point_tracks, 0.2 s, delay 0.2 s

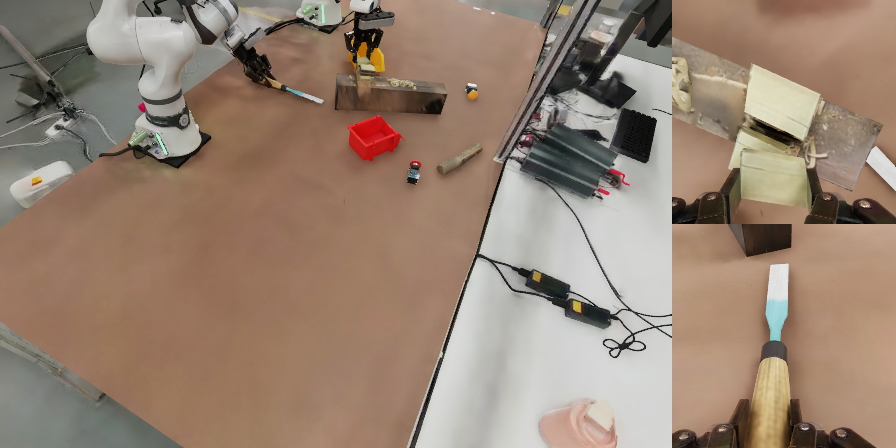R -258 -560 1456, 62 65 43, -35 73 -59, 33. L 91 -594 1328, -5 66 75, -91 28 -31, 49. Camera 870, 6 -60 -80
0: (248.5, 56.2, 1.404)
1: (273.6, 78.6, 1.472)
2: (267.5, 85.4, 1.441)
10: (365.0, 22.9, 1.238)
11: (352.8, 60.1, 1.317)
12: (369.9, 57.3, 1.338)

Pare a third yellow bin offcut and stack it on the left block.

0: (248.2, 56.3, 1.404)
1: (271.5, 80.8, 1.462)
2: (269.2, 83.4, 1.450)
10: (369.1, 22.7, 1.238)
11: (360.5, 58.6, 1.324)
12: (368.2, 58.3, 1.331)
